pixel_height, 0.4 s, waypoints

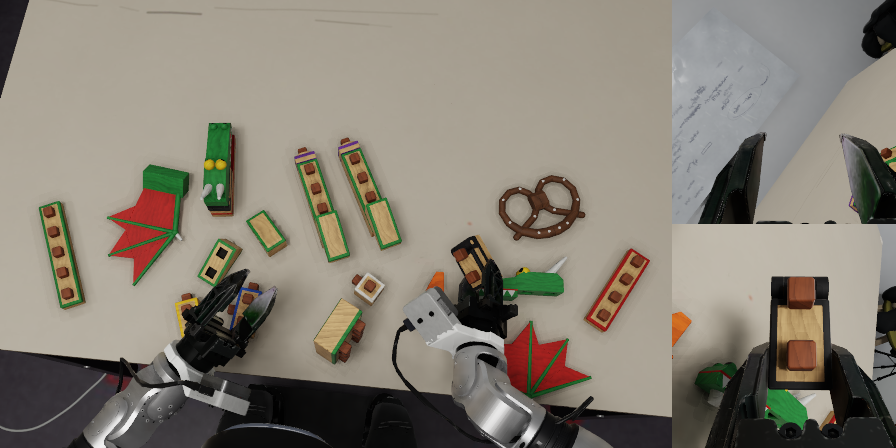R 187 817 192, 18 41 89, 55 -80 25, 31. L -91 725 155, 66 -28 70, 57 79 -23, 45. Camera 919, 0 95 30, 100 0 0

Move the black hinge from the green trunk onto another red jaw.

R558277096516547534469 L256287193499500500501
